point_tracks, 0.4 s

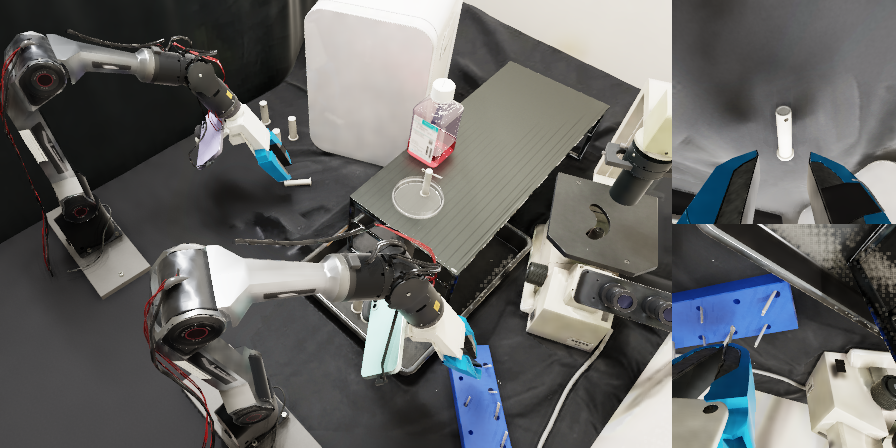R 223 229 847, 49 52 69, 19 -84 50, 2. L -115 -124 1176, 47 49 73, -3 -82 57, 32. Camera 904, 0 -62 -79
0: (446.5, 336.2, 0.763)
1: (471.3, 369.9, 0.841)
2: (472.2, 356.9, 0.852)
10: (254.7, 137.3, 1.089)
11: (286.0, 161.2, 1.191)
12: (285.4, 178.5, 1.161)

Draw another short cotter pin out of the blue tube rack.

0: (446.5, 336.2, 0.763)
1: (471.3, 369.3, 0.842)
2: (472.1, 357.4, 0.852)
10: (255.9, 138.2, 1.092)
11: (287.3, 161.5, 1.194)
12: (287.3, 178.9, 1.164)
